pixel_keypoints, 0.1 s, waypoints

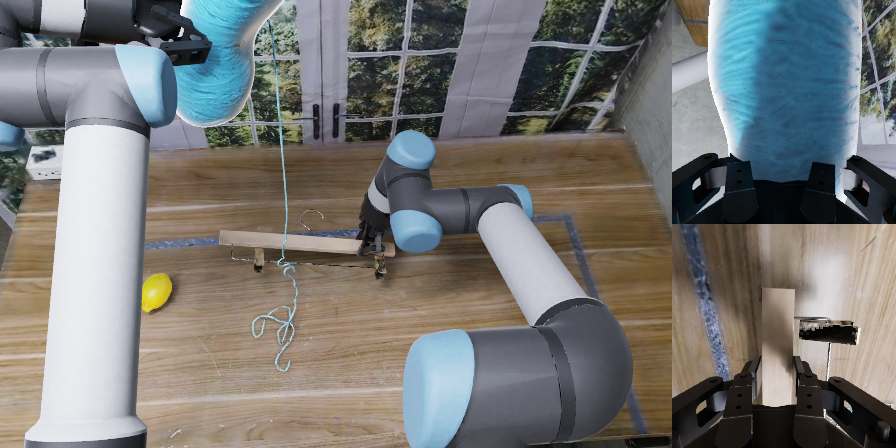R 55 38 1211, -25 55 79, 7 83 -56, 27. L -131 -230 701, 86 0 51, -28 -84 46, 40. Camera 1131, 0 -56 -83

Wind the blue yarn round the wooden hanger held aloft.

R543490490525533485525547497 L283177524385194508389212535
